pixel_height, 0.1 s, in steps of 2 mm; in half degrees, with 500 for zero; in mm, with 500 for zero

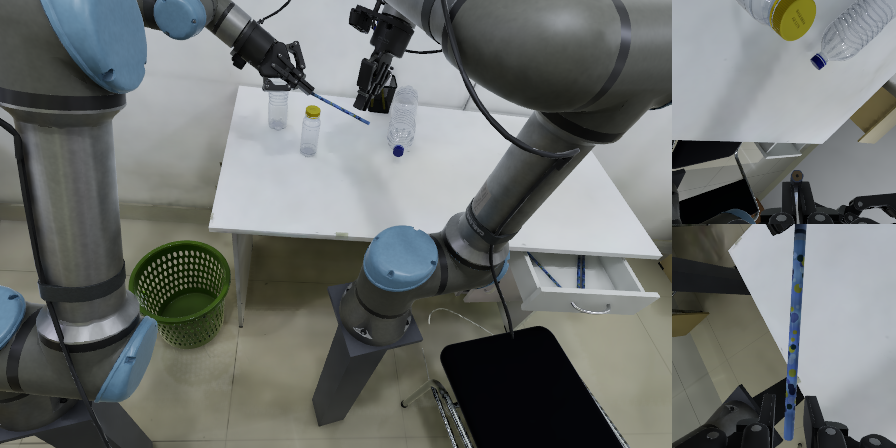R 130 487 763, -28 87 -42, 47 50 73, 22. L 10 500 816, 84 53 -12, 46 -57 68, 6. Camera 1478, 11 76 64, 99 -15 0

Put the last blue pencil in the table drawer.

R359110489500500500499 L307089489500500500494
